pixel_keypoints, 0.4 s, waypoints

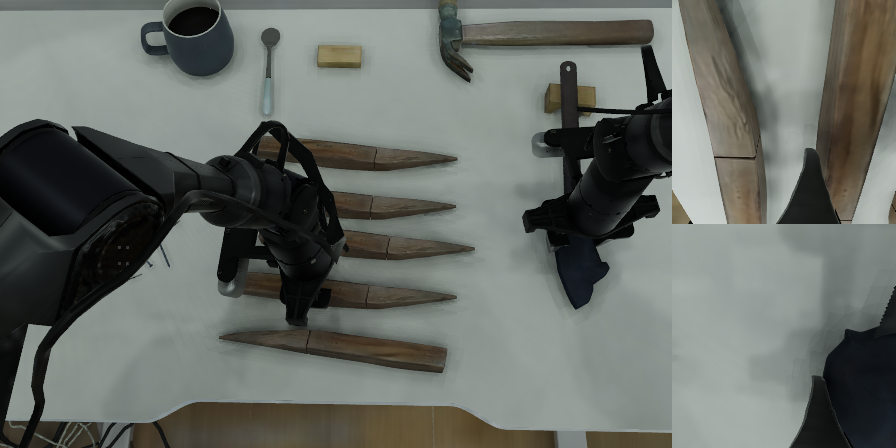R 283 16 866, 3 39 92, 99 -12 2, 46. L -21 67 855, 16 41 90, 14 -91 39, 49. Camera 842, -3 -41 -91

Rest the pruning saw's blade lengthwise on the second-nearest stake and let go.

R756473451719547454733533458 L415503479455545475418604483
